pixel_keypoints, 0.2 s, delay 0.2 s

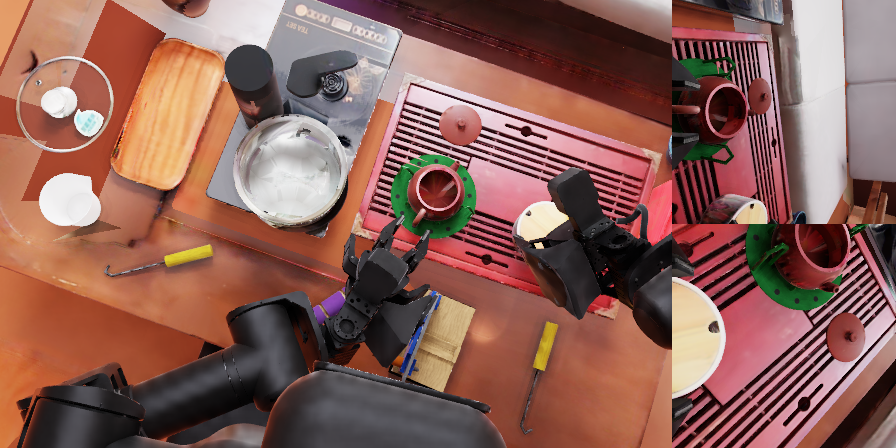R 310 0 1157, -27 -28 92, 84 -53 8, 85. L 108 13 1120, 50 -66 56, 83 55 -8, 34. Camera 1252, 0 -16 -99

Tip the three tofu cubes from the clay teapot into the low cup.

R750538500671534500738469501 L535601500590530500557497500
